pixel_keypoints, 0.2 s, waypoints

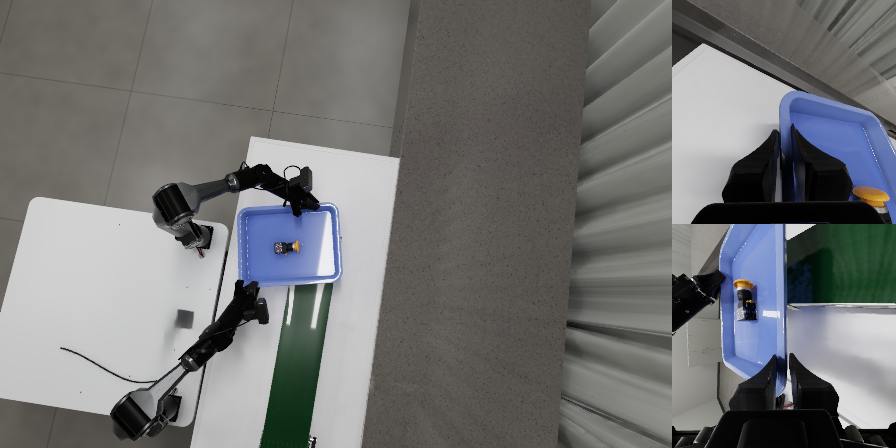R -247 188 1310, 31 -52 79, 6 84 53, 12. L -65 -60 1352, 74 38 56, 4 81 -59, 13. Camera 1487, 0 -16 -99

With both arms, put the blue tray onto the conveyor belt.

R399647509418605514419612509 L452466500482495504482487498
